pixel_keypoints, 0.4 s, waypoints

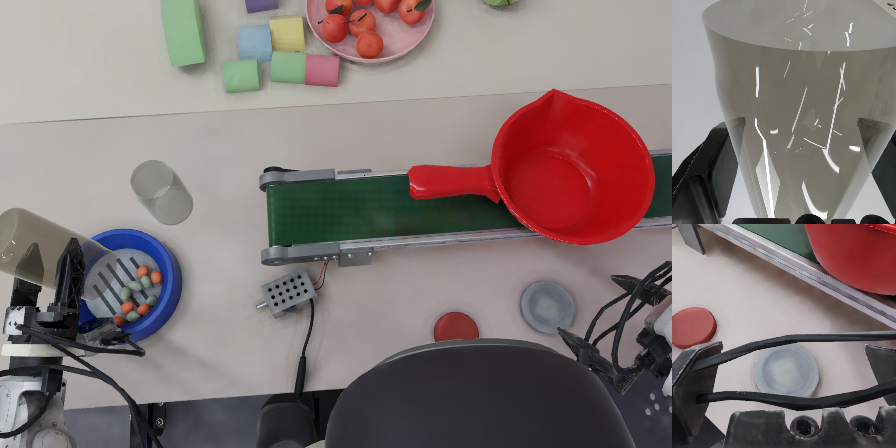R 288 99 637, -60 -43 68, 73 -65 23, 85. L -306 29 612, 3 -97 23, -86 9 50, 64. Camera 730, 0 -32 -95

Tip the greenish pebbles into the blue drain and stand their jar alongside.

R859728500724681499784582501 L203713500208545485232541519
